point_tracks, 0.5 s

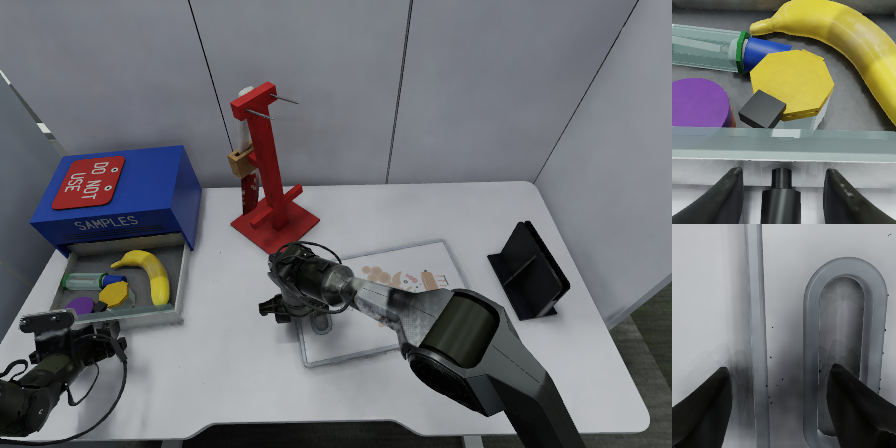R -65 177 732, -1 51 86, 98 -17 12, 48. L -438 198 691, -9 -20 98, 99 -12 6, 42. Camera 699, -2 -63 -78
0: (298.9, 292.3, 0.628)
1: (286.3, 316.8, 0.728)
2: (320.3, 309.9, 0.736)
10: (61.6, 366.8, 0.574)
11: (119.6, 327.4, 0.693)
12: (85.4, 332.0, 0.689)

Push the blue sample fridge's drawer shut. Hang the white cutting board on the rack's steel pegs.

0: (299.5, 292.6, 0.636)
1: (297.4, 314.2, 0.739)
2: (310.2, 311.5, 0.742)
10: (73.5, 324.5, 0.616)
11: (126.0, 293.5, 0.734)
12: (93.7, 297.5, 0.730)
